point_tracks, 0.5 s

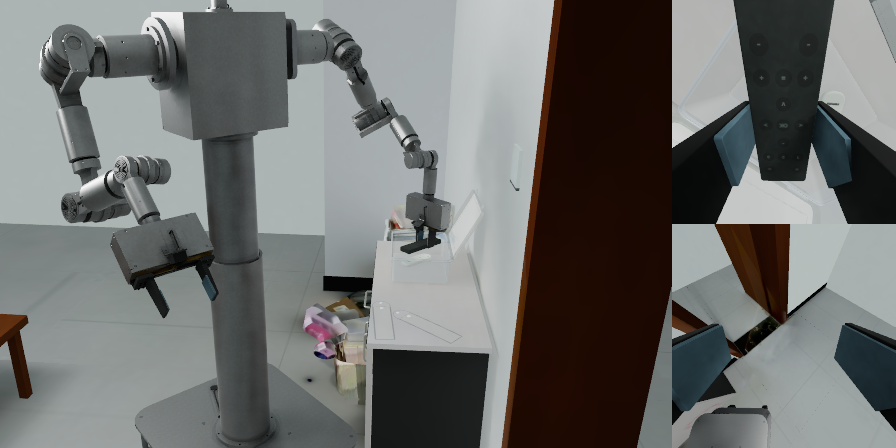R -252 128 1009, 49 81 -31, -77 23 -60, 82. L 295 57 1955, -2 94 34, -65 -27 71, 41. Base. Camera 845, 0 -94 -34
0: (160.2, 241.2, 1.046)
1: (214.8, 290.1, 1.040)
2: (160.1, 308.5, 0.978)
10: (427.9, 206.9, 1.914)
11: (418.4, 238.7, 1.977)
12: (432.3, 244.1, 1.934)
base: (0.000, 0.000, 0.000)

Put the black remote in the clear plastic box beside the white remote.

0: (160.2, 241.2, 1.046)
1: (214.9, 290.1, 1.040)
2: (160.1, 308.5, 0.978)
10: (427.3, 203.7, 1.932)
11: (420.7, 235.5, 1.994)
12: (430.1, 240.3, 1.954)
